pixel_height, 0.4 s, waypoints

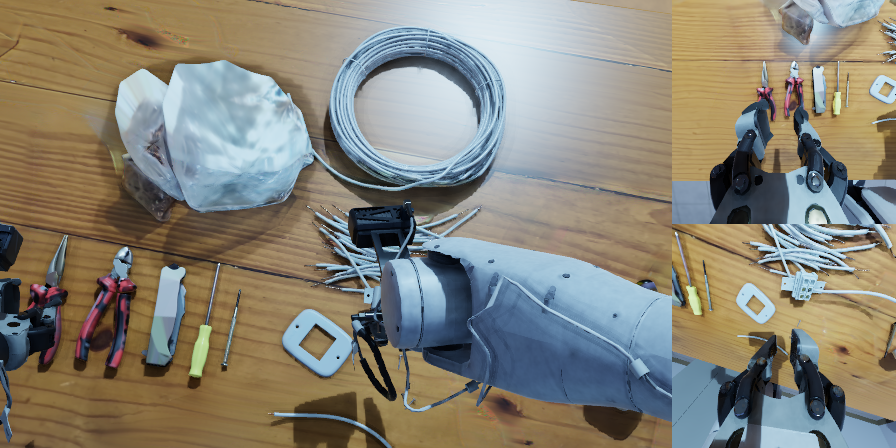R 60 918 204, -15 98 14, 98 13 13, 18. L -328 858 213, 9 81 58, 99 1 -16, 31. Camera 1029, 0 94 34, 100 0 0

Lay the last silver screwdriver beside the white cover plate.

R519337094491473486501 L034306171500500500501
